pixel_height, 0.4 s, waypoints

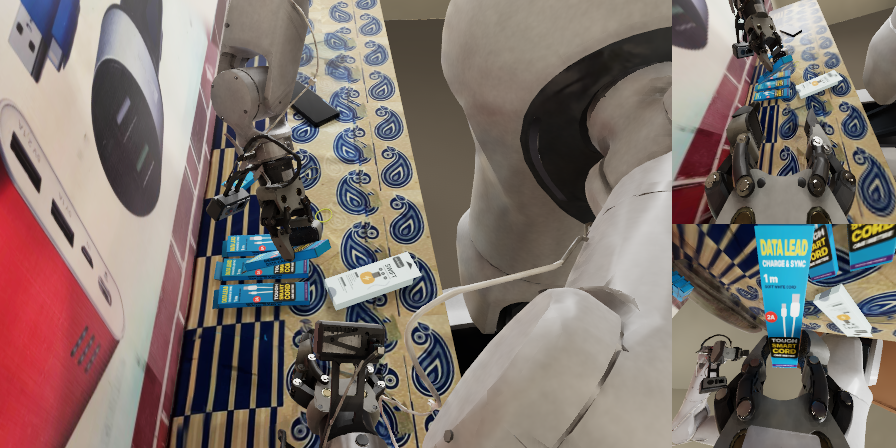R -60 655 509, 24 78 -57, 51 40 76, 41. L -6 599 313, -15 29 95, 97 23 9, 57. Camera 797, 0 76 65, 100 0 0

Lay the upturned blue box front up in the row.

R288280097531472530493 L332347197500500499502
